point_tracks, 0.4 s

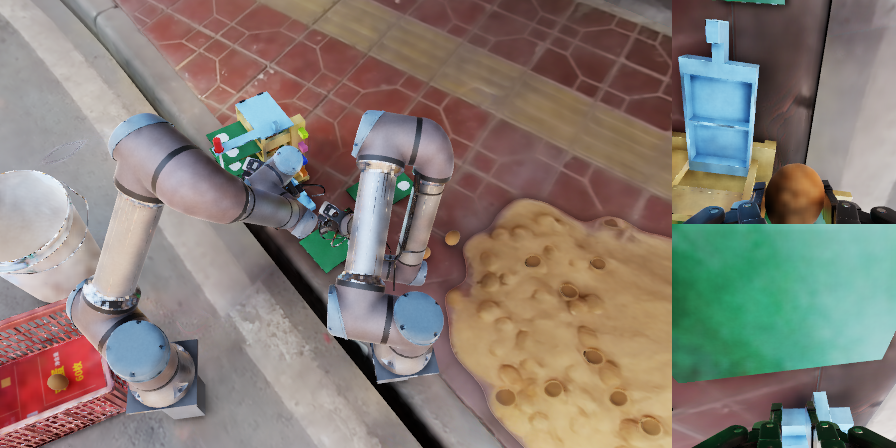R -34 -15 1584, -47 -11 88, -81 44 -38, 21. L -223 -113 1522, -33 18 93, -74 56 -37, 47. Camera 1546, 6 -52 -85
0: (343.1, 223.7, 1.478)
1: (330.9, 216.9, 1.591)
2: (320.8, 222.3, 1.576)
10: (274.5, 179.0, 1.411)
11: (258.3, 194.4, 1.510)
12: (274.9, 183.4, 1.535)

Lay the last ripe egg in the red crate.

0: (333.3, 232.7, 1.482)
1: (319.9, 225.9, 1.592)
2: (315.0, 228.6, 1.585)
10: (220.9, 189.7, 1.308)
11: (214.8, 205.0, 1.414)
12: (219.6, 197.8, 1.423)
